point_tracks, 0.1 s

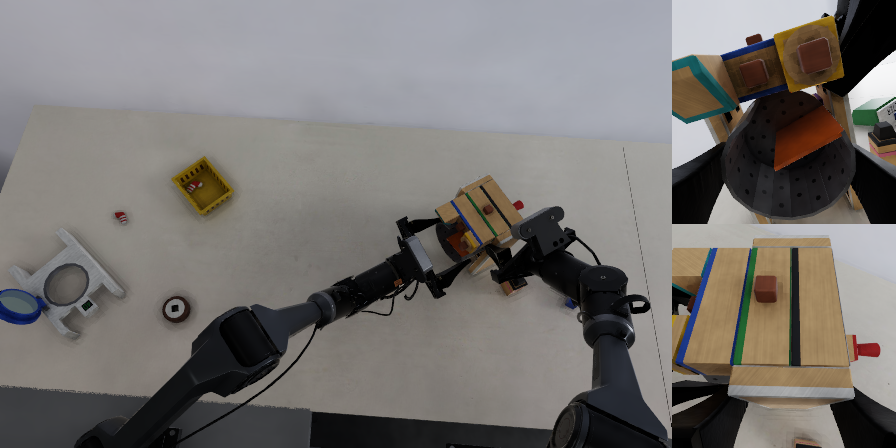R 312 32 870, -34 -29 90, 88 -44 19, 63. L 222 33 913, 88 -43 19, 45 89 -4, 87. Camera 966, 0 -39 -92
0: (556.2, 265.4, 0.763)
1: (488.1, 251.6, 0.862)
2: (525.0, 231.2, 0.878)
10: (398.0, 269.5, 0.891)
11: (464.4, 266.4, 0.911)
12: (439.1, 216.4, 0.915)

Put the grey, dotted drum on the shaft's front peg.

0: (556.1, 265.4, 0.763)
1: (497.2, 246.5, 0.866)
2: (515.9, 236.1, 0.874)
10: (399.3, 269.0, 0.892)
11: (460.6, 255.6, 0.913)
12: (444.6, 225.0, 0.916)
